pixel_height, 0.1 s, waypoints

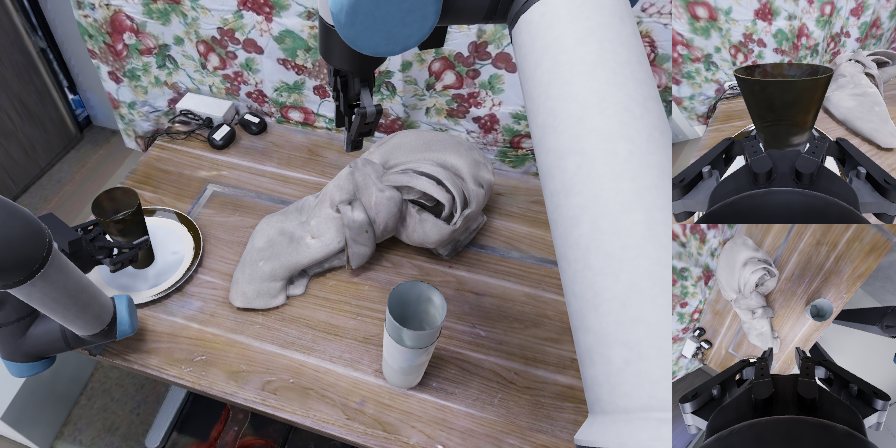R 15 394 495, -3 100 9, 28 9 -96, 36. L -407 784 649, 57 34 75, 80 0 -61, 66. Camera 873, 0 76 65, 100 0 0

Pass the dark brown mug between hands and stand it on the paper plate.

R348127479499500499501 L132232092499500500461
